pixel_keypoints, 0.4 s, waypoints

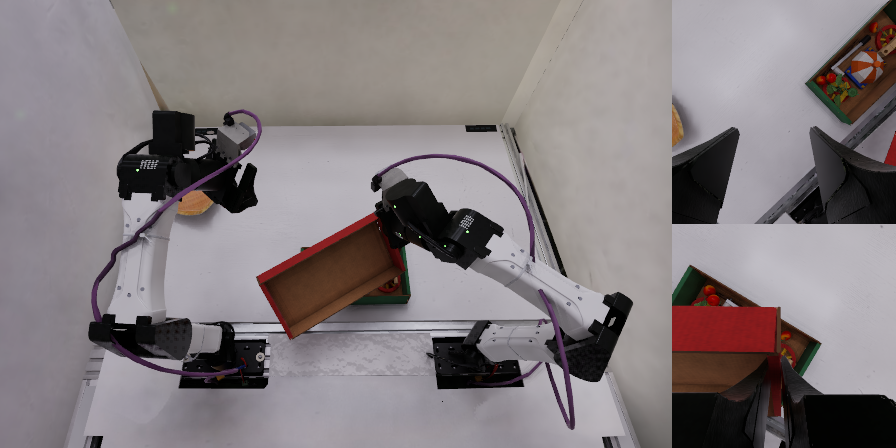R 111 8 816, -36 -22 91, 85 -47 23, 9. L -195 -70 783, 52 -9 85, 73 57 -39, 66. Camera 937, -1 -51 -86

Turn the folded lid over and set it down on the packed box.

R568498539530469514536461510 L361452501422469499395434502
